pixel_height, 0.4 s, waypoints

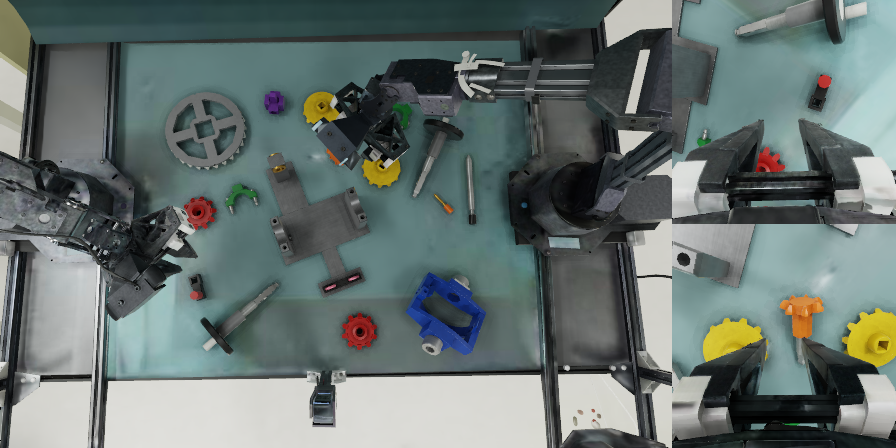R 52 726 272, -21 97 -10, -67 -7 74, 35. L -249 686 49, 40 90 -18, -76 21 -62, 33. Camera 797, 2 99 16, 100 -2 0

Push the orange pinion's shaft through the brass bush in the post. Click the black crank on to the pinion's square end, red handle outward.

R348139063494491495499 L186271086513515520499
